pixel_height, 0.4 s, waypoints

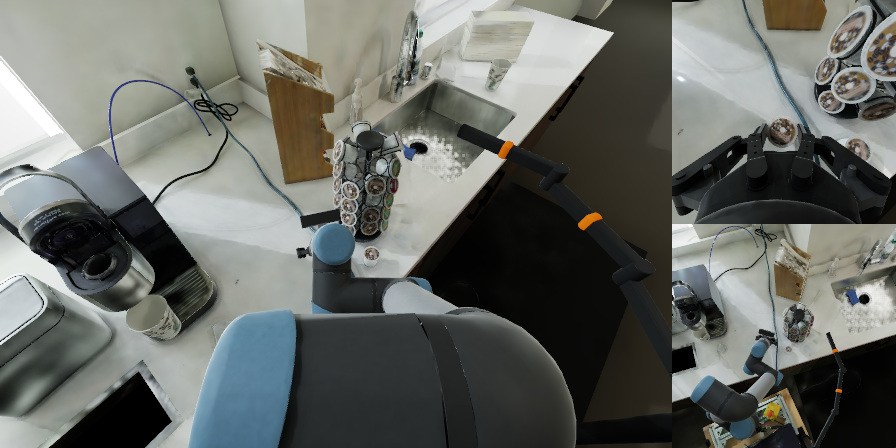R -38 730 432, -13 87 47, 97 1 25, 47. Camera 817, 0 82 58, 100 0 0

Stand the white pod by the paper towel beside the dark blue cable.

R318243079500500500460
